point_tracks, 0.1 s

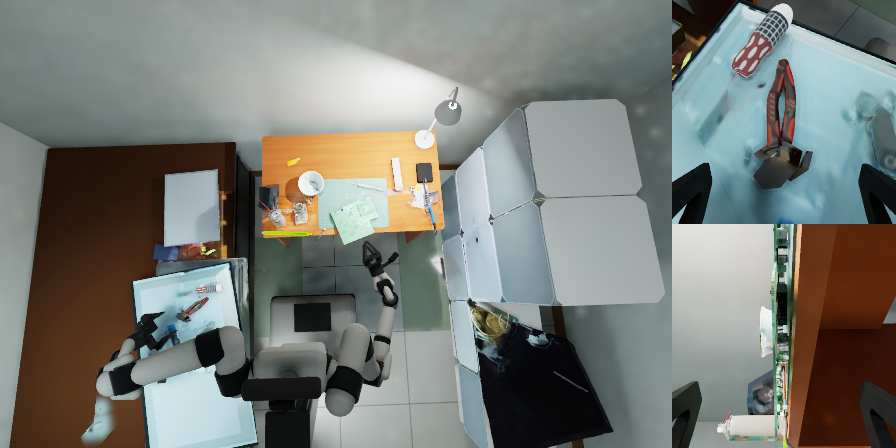R 126 89 1465, -37 -91 19, 0 20 98, 89. L -629 370 1304, 56 -32 76, 63 76 -14, 82. Camera 1465, 0 -19 -98
0: (377.1, 271.9, 1.443)
1: (366.9, 243.3, 1.412)
2: (364.9, 246.9, 1.519)
10: (135.8, 341.5, 1.213)
11: (175.6, 334.0, 1.297)
12: (160.3, 312.1, 1.312)

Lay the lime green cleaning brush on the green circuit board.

0: (378.2, 272.4, 1.441)
1: (368.0, 243.8, 1.408)
2: (365.9, 247.3, 1.516)
